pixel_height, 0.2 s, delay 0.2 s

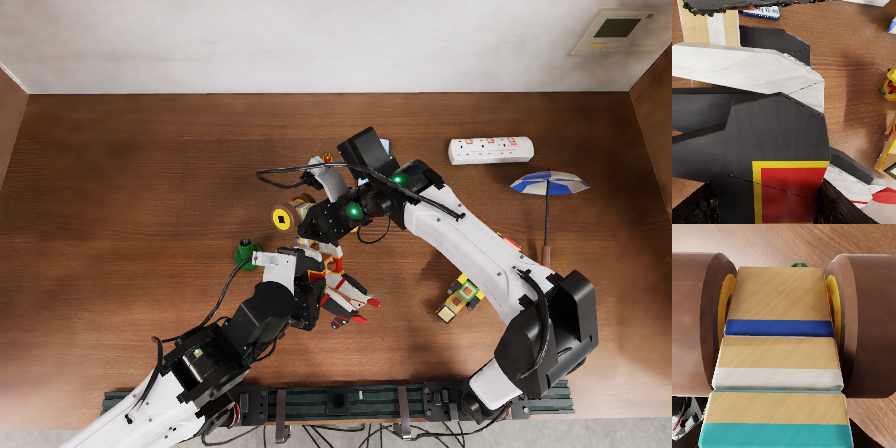R -38 668 277, -69 72 -4, 54 56 62, 31. L -34 691 185, 47 60 64, 88 -40 -27, 42. Camera 860, 1 92 39, 100 -1 0

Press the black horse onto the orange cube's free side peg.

R311227191501500498469 L311281170501499500458
